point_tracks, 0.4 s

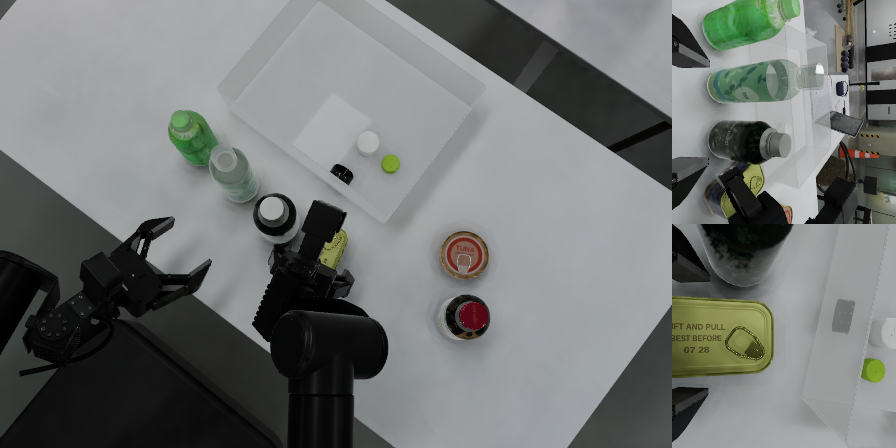R -32 63 1003, 15 -17 97, 91 40 -7, 89. L -213 29 926, 67 -52 52, 67 73 -13, 77. Camera 1027, 0 -18 -98
0: (300.1, 284.7, 0.887)
1: (284.4, 250.5, 1.007)
2: (347.7, 278.5, 0.999)
10: (118.7, 291.8, 0.863)
11: (210.7, 268.7, 0.919)
12: (167.9, 219.4, 0.932)

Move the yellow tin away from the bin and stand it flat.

0: (300.3, 284.5, 0.887)
1: (296.5, 255.5, 1.006)
2: (335.8, 273.0, 1.001)
10: (118.7, 292.0, 0.863)
11: (210.8, 268.9, 0.919)
12: (167.8, 219.5, 0.932)
